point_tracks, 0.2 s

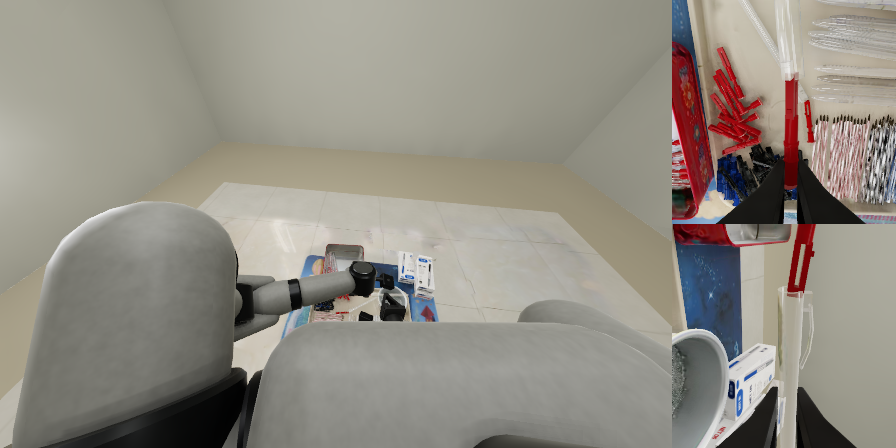R 179 260 670, -1 -46 89, 1 -89 -46, 9. L 78 241 668, 3 70 72, -10 72 -69, 6. Base. Camera 808, 0 -70 -71
0: (396.0, 329.2, 0.564)
1: (385.8, 299.7, 0.677)
2: (386.9, 294.0, 0.663)
10: (359.8, 274.9, 0.582)
11: (357.8, 295.4, 0.659)
12: (357.9, 288.4, 0.677)
base: (0.000, 0.000, 0.000)

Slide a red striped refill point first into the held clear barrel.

0: (397.6, 328.6, 0.565)
1: (387.9, 299.0, 0.677)
2: (388.8, 294.3, 0.666)
10: (355.4, 274.1, 0.589)
11: (353.1, 293.7, 0.668)
12: (353.2, 287.8, 0.683)
